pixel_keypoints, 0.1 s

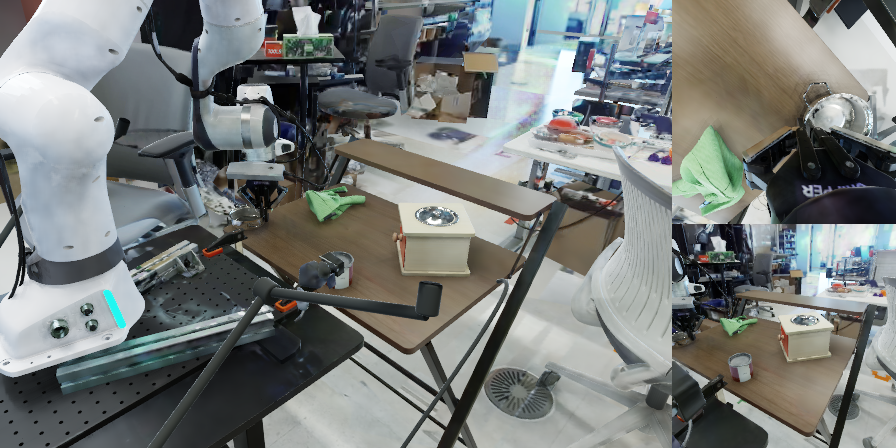R -190 -20 1261, 1 88 47, -100 -3 6, 8. Camera 600, 0 -88 -47

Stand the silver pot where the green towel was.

R426422496434485496426485496
